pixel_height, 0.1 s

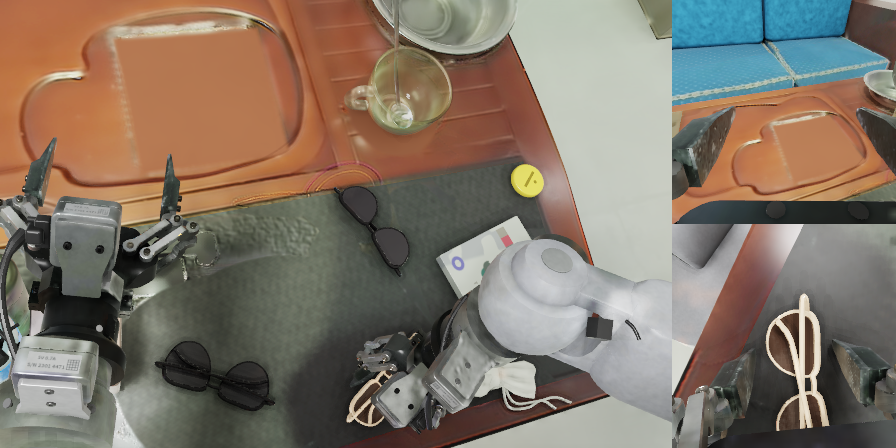R 286 845 104, -17 97 -19, -77 -1 64, 63. L -24 583 263, 5 26 96, 100 -2 -4, 88. Camera 857, 26 91 34, 96 -27 0

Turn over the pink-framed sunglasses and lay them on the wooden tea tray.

R377400011500500500499
